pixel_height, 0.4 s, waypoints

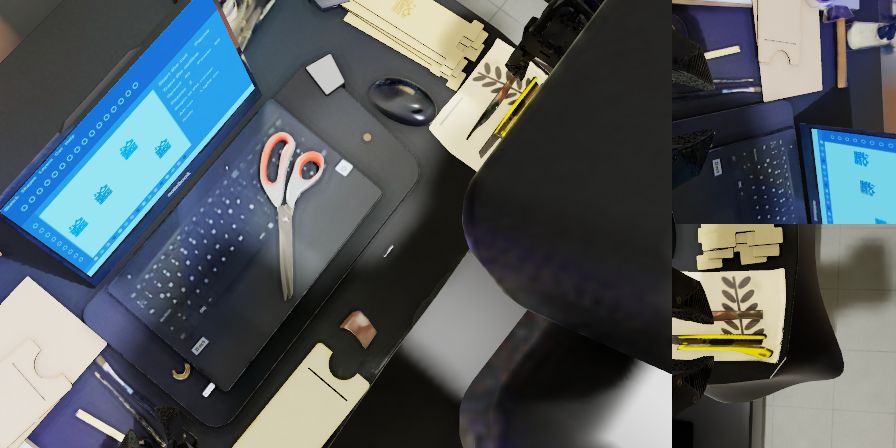R 286 929 399, 1 100 -1, 80 -2 -60, 32. L -231 863 -73, -40 75 53, 77 -4 64, 38. Camera 1007, 0 98 20, 100 0 0

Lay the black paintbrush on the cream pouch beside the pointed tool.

R531059111501501502501 L142408050468485476482
